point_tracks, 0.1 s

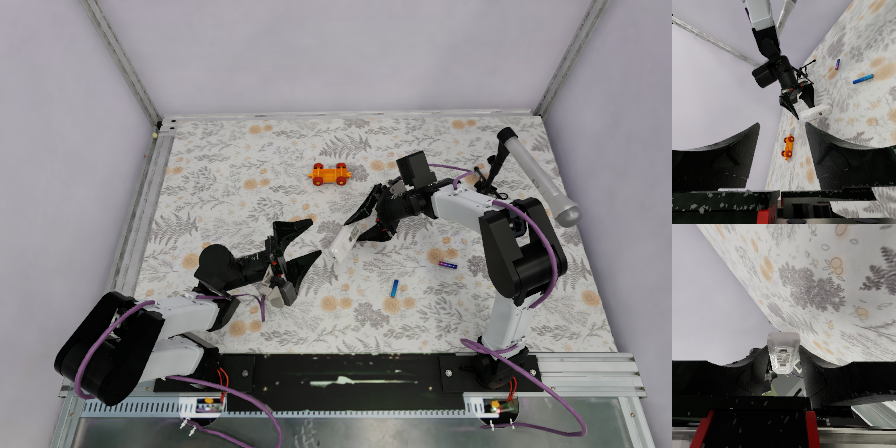R 45 10 988, -76 24 60, 54 74 39, 47. L -49 35 873, 96 -28 3, 23 82 52, 71. Camera 954, -3 -50 -86
0: (399.3, 215.2, 0.916)
1: (347.9, 217.6, 0.975)
2: (362.9, 238.7, 1.001)
10: (255.9, 257.4, 0.869)
11: (317.6, 258.1, 0.896)
12: (306.4, 222.8, 0.849)

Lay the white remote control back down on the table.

0: (394.9, 211.0, 0.897)
1: (355.6, 223.6, 0.984)
2: (361.4, 230.3, 0.989)
10: (257.9, 271.6, 0.886)
11: (318.1, 269.7, 0.917)
12: (305.0, 232.1, 0.889)
